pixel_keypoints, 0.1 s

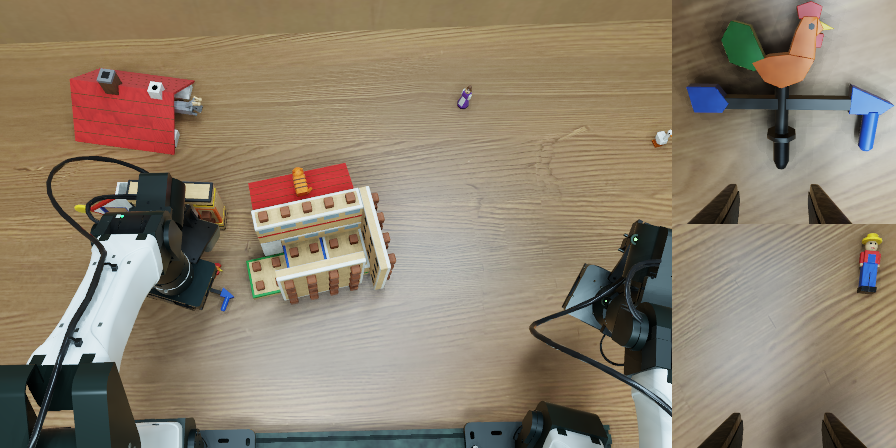R 345 94 747, 18 -4 98, 89 44 -15, 33. L -226 103 860, -2 37 93, 96 27 -9, 28. Camera 906, 0 -34 -94

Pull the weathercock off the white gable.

R789632500743593500777618500 L335579522368620518342609518
